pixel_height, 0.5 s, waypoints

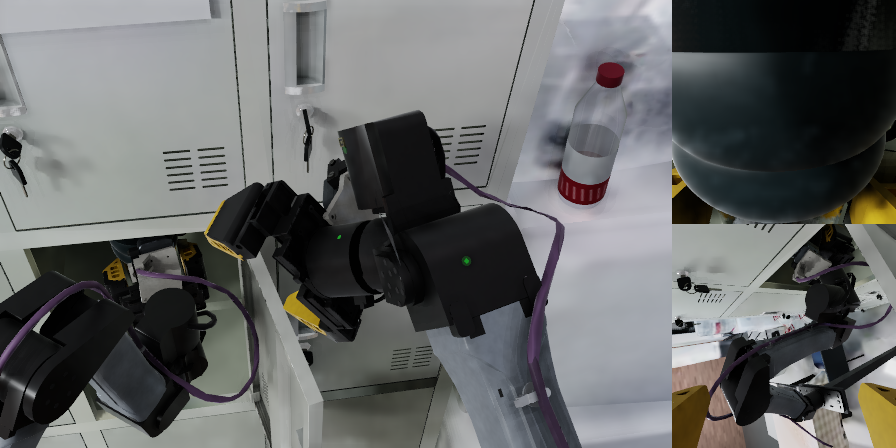R -48 522 414, -70 61 37, 62 78 -10, 92. L -225 803 653, -37 0 93, 93 -3 37, 73. Camera 1112, 3 74 67, 100 -3 0

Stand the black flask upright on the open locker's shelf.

R261270590500500500501 L156245306500506503459
